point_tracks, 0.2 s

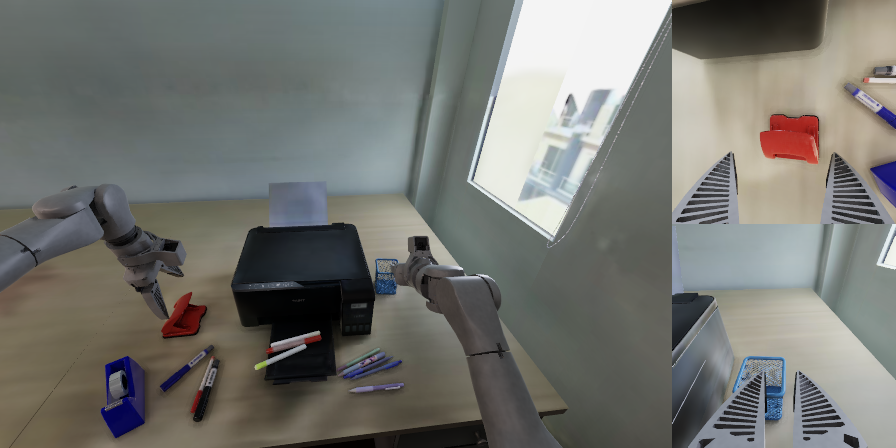R 204 129 849, -1 3 100, 100 -1 1, 38. L -454 196 751, 0 71 71, 10 70 -70, 119. Base. Camera 675, 0 -86 -51
0: (412.2, 270.6, 0.730)
1: (391.9, 265.2, 0.849)
2: (410.3, 265.1, 0.850)
10: (151.4, 269.2, 0.666)
11: (163.6, 318.5, 0.702)
12: (179.8, 273.7, 0.800)
base: (0.000, 0.000, 0.000)

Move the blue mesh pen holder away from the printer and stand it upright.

0: (410.7, 267.5, 0.759)
1: (390.7, 263.8, 0.878)
2: (408.7, 263.4, 0.879)
10: (151.3, 269.2, 0.666)
11: (163.5, 318.5, 0.702)
12: (179.8, 273.7, 0.800)
base: (0.000, 0.000, 0.001)
